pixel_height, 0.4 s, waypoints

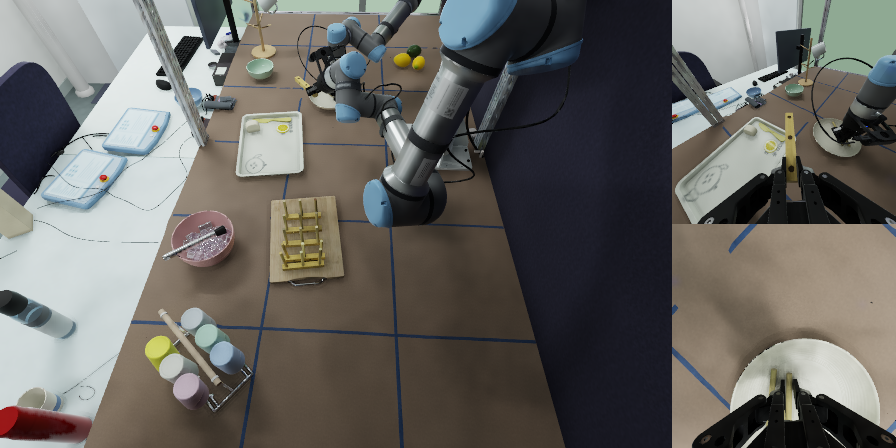R -5 997 1416, 0 100 0, -75 0 -66, 16. L -90 767 1137, -45 66 60, 80 0 60, 18. Camera 1015, -1 82 57, 100 1 0

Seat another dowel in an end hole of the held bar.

R337098018500500500484 L314090248500500500483
